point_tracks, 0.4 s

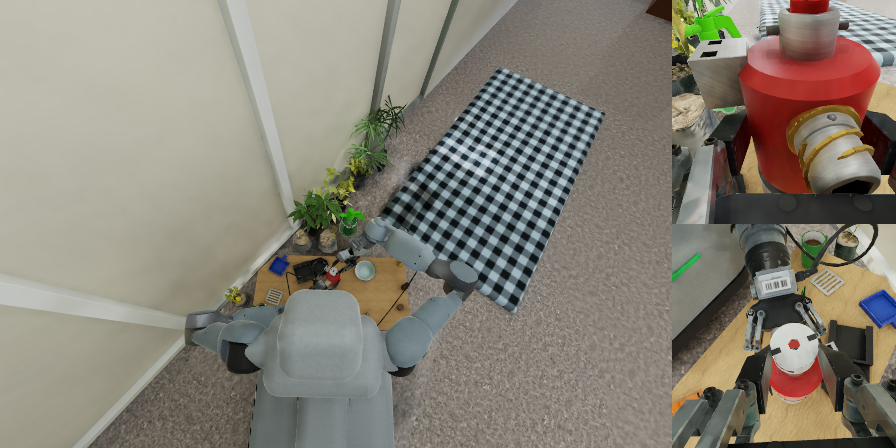R -6 214 1249, -60 64 48, -56 -76 33, 36. L -5 255 1354, 68 -50 54, 71 65 -28, 68. Camera 1557, 2 -42 -91
0: (351.0, 255.2, 1.192)
1: (338.1, 275.6, 1.240)
2: (331.2, 265.6, 1.258)
10: (317.7, 290.4, 1.289)
11: (341.2, 281.5, 1.341)
12: (328.8, 269.1, 1.366)

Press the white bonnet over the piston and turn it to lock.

0: (350.6, 255.5, 1.198)
1: (335.6, 272.6, 1.252)
2: (333.2, 269.1, 1.259)
10: (317.7, 290.5, 1.289)
11: (338.3, 278.5, 1.347)
12: (331.6, 271.9, 1.361)
